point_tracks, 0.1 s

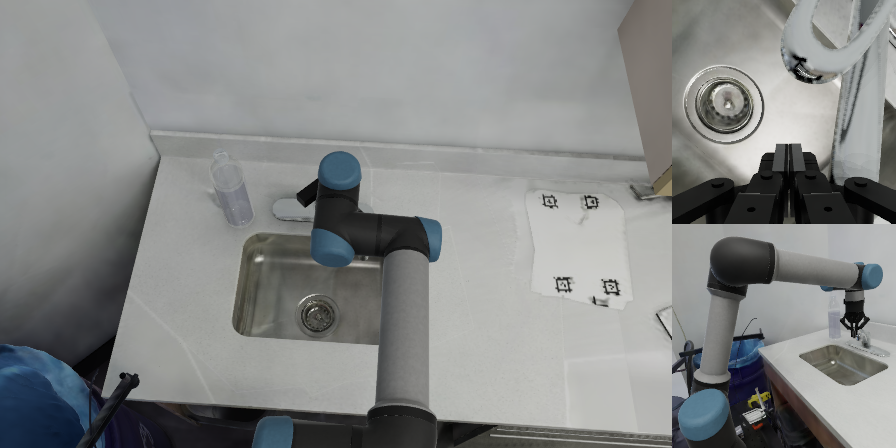R 5 36 1238, 0 46 89, 75 -59 30, 1. Camera 1252, 0 -45 -89
0: (339.0, 215.0, 1.131)
1: (334.9, 243.3, 1.234)
2: (342.0, 237.6, 1.241)

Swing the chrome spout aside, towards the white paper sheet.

0: (346.4, 212.5, 1.131)
1: (342.3, 240.8, 1.235)
2: (348.9, 235.1, 1.241)
